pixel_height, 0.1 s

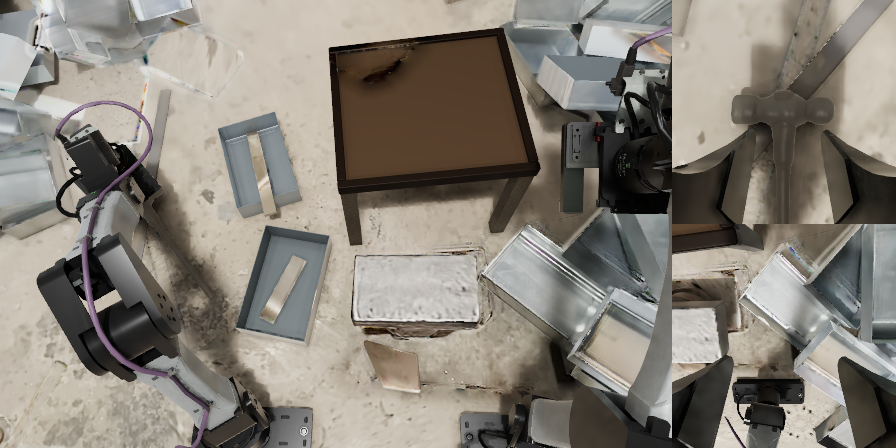R 278 568 272, 3 89 45, 100 0 -6, 87. L -477 794 438, -47 68 56, 76 -1 65, 54. Camera 884, -9 91 41, 100 10 0

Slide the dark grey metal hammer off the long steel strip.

L141205057498500499496
